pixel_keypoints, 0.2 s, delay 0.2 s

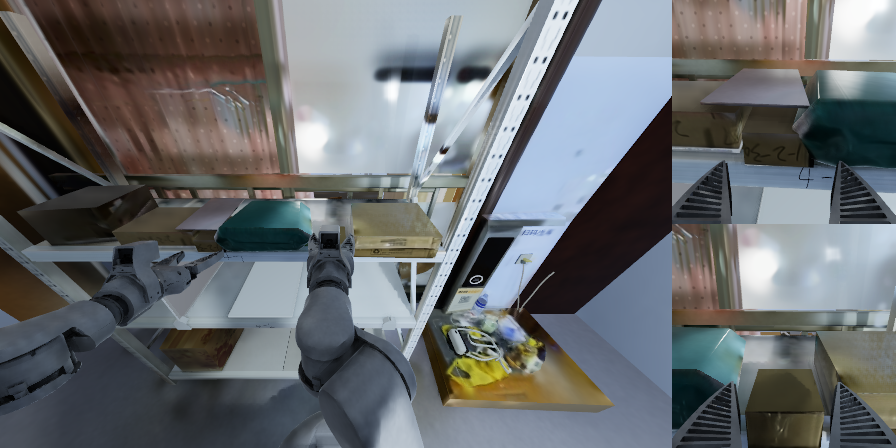R -11 39 546, 0 -32 95, 100 0 0, 96. L -398 91 555, -5 -22 97, 100 -3 5, 103. Base. Camera 838, 1 -84 -54

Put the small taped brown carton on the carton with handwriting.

R494551497474520497517520498 L333575500389545500343547500 B500500500
